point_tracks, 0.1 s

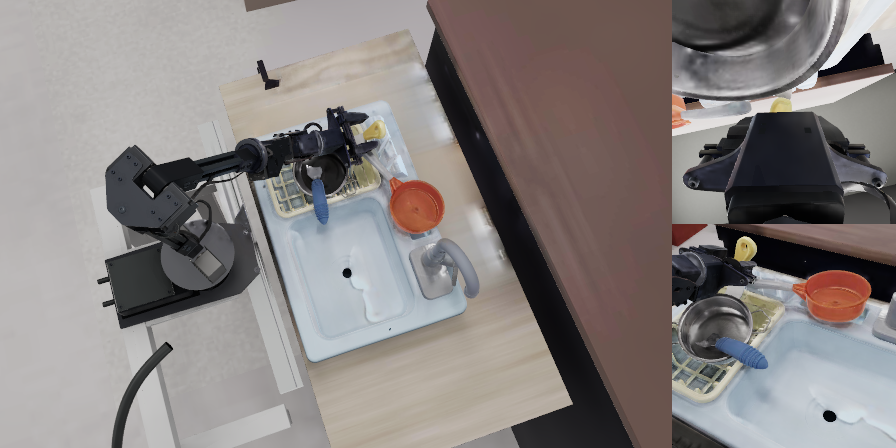R 47 -150 973, 80 -24 55, -33 -94 6, 37. Camera 1036, 0 -28 -96
0: (304.1, 145.2, 0.907)
1: (370.2, 148.8, 0.971)
2: (358.7, 116.6, 0.975)

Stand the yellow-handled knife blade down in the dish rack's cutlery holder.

0: (289.8, 146.9, 0.886)
1: (358.4, 150.5, 0.951)
2: (346.8, 117.2, 0.953)
